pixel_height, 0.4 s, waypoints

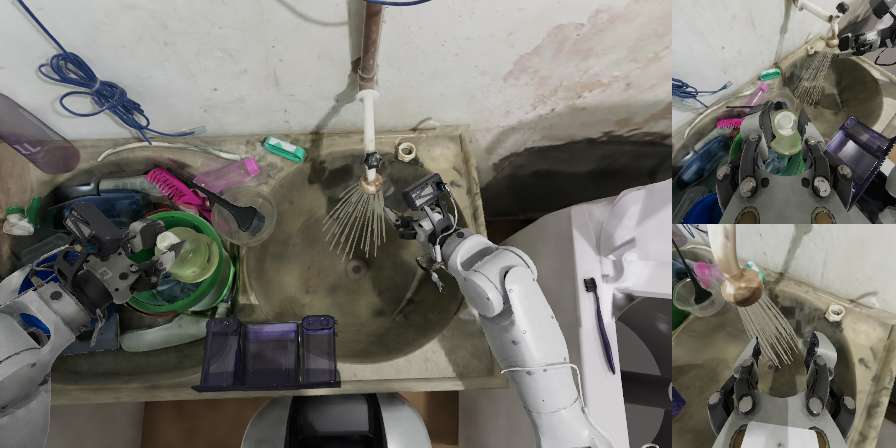R 127 738 275, -54 45 71, 82 8 57, 66. L -257 590 159, 58 42 70, 77 0 -64, 31. Camera 854, 0 96 30, 100 0 0

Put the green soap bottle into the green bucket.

R405185099491517494499 L133241253499479500469
